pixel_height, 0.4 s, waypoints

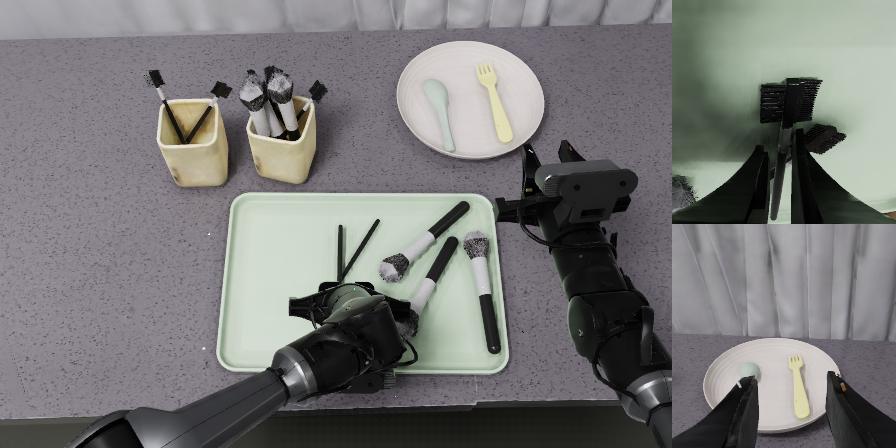R 235 663 444, -10 16 98, 99 2 10, 36. L -5 835 340, -12 84 53, -99 -13 -2, 16. Camera 857, -1 88 47, 100 1 0

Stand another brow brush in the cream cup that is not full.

R548155194500500500501 L342297018501500498500
